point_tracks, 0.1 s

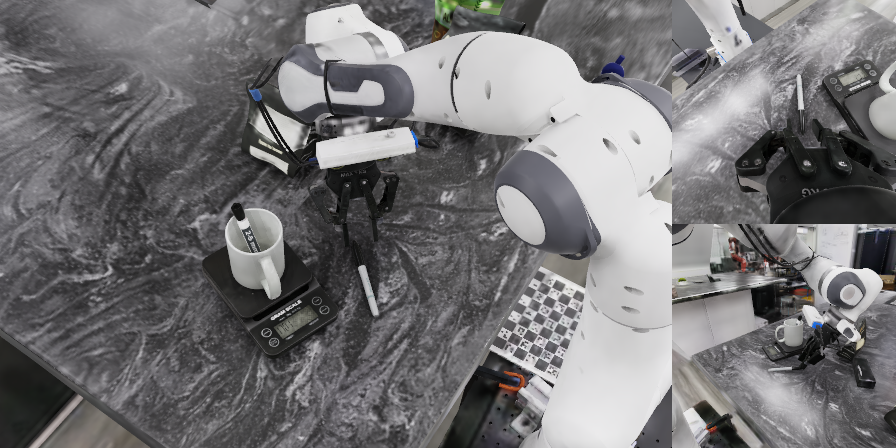R 37 18 1389, 12 93 36, -98 18 -12, 40. Camera 1186, 0 -57 -82
0: (351.0, 160.9, 1.346)
1: (379.0, 232.1, 1.393)
2: (340.9, 239.1, 1.385)

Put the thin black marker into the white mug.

0: (352.2, 168.7, 1.352)
1: (378.3, 239.3, 1.401)
2: (340.4, 245.2, 1.394)
